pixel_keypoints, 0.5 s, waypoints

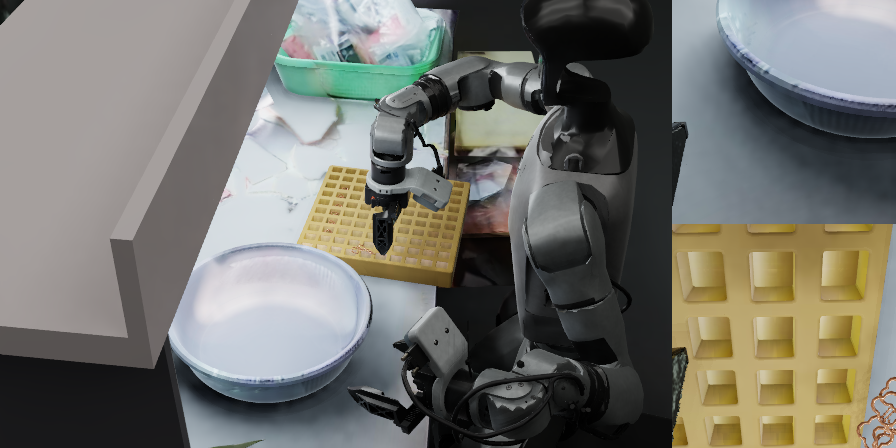R 76 15 1394, 2 80 60, -21 58 -78, 68. L 49 161 1043, -75 -14 65, 62 -49 61, 82. Camera 917, 0 -80 -60

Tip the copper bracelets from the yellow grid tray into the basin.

R551415501553492499543542502
